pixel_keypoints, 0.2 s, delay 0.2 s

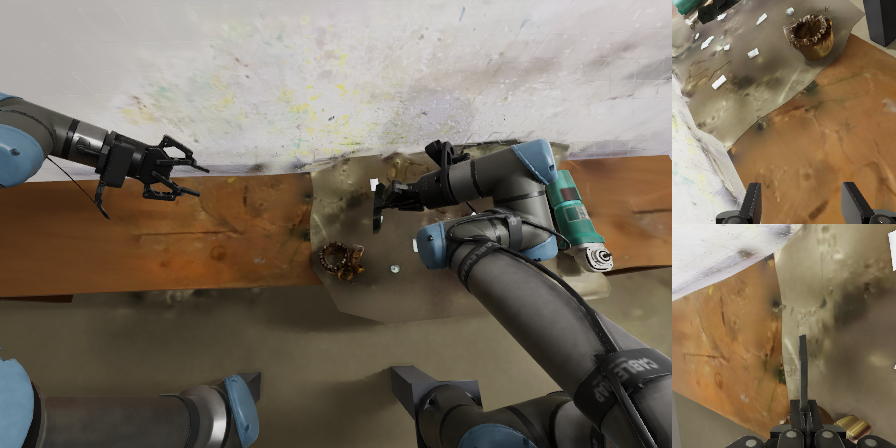R 107 -48 636, -71 16 69, 70 29 66, 5. L -313 -98 616, 72 25 64, -44 89 14, 55. Camera 736, 1 -33 -95

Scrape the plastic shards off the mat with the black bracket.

R599450518552467529556470520 L304406503360462503372413502
